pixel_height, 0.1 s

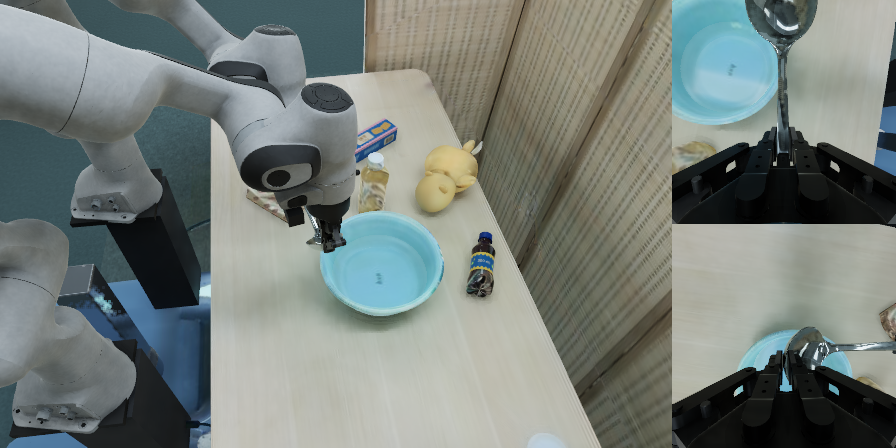R -14 736 546, -1 100 1, -32 -1 95, 6. L -71 770 700, 11 95 -29, -94 0 -35, 12. Camera 962, 0 78 62, 100 0 0

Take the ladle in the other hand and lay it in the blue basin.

R328242227500500500494 L301192195500500500488
